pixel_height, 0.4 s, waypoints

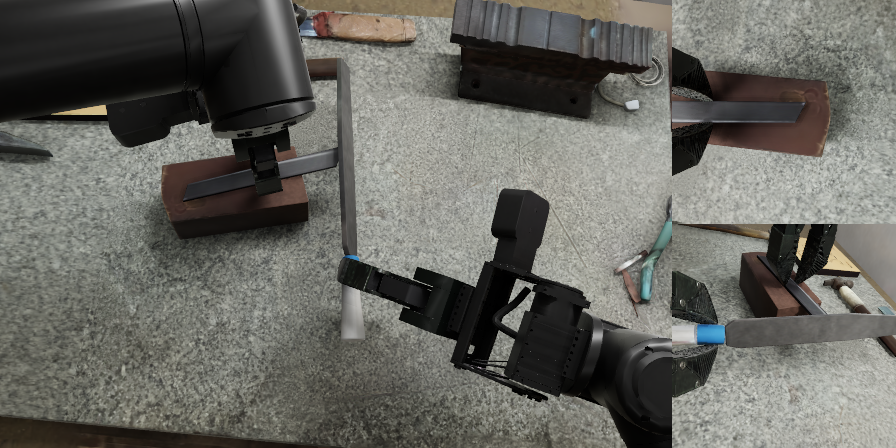R 43 784 219, -63 65 43, 71 71 -4, 19. L -57 776 337, 1 100 0, -26 0 97, 21. Camera 855, 3 94 33, 100 -3 0

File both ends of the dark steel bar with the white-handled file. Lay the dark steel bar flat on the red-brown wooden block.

R349206071498497499481 L262172078500501500479
